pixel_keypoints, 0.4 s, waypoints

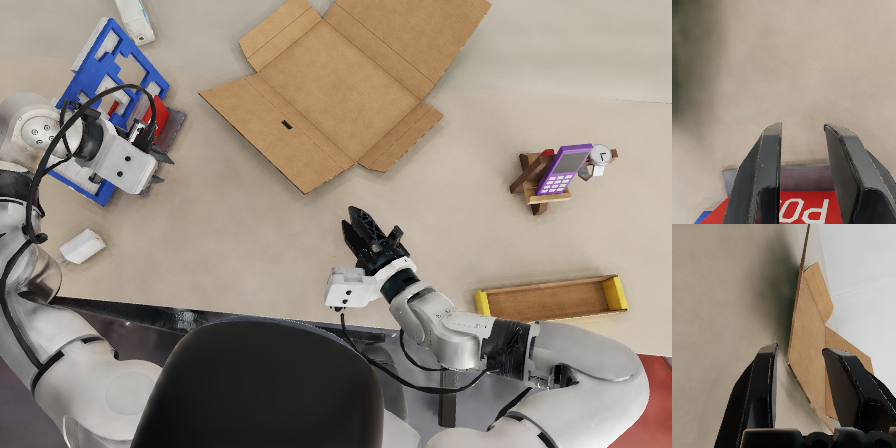R 20 -5 653, -50 -71 50, 19 -65 -74, 27. L -242 -76 663, 48 20 85, -52 85 10, 24. Camera 684, 0 -29 -96

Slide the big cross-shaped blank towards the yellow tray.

R538592507488503498499467494 L248374500321437500334400500
